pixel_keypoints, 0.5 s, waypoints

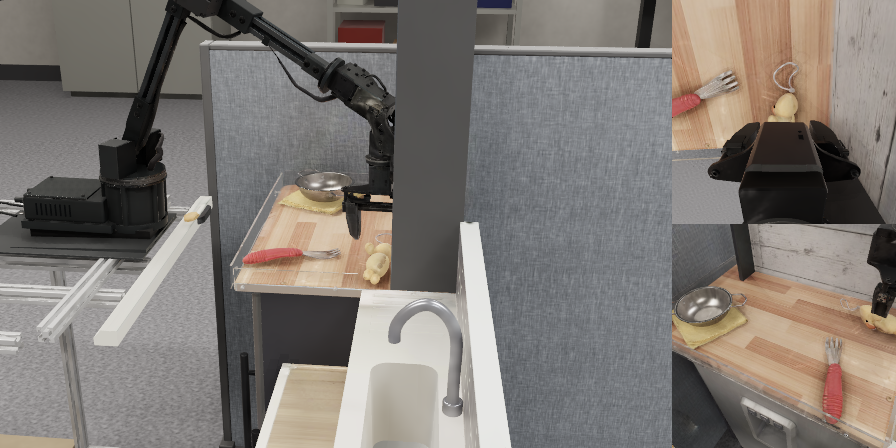R 57 7 1063, 0 93 37, 99 6 -16, 52. Camera 463, 0 -93 -37

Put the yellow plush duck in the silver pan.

R544424510514549511570555510
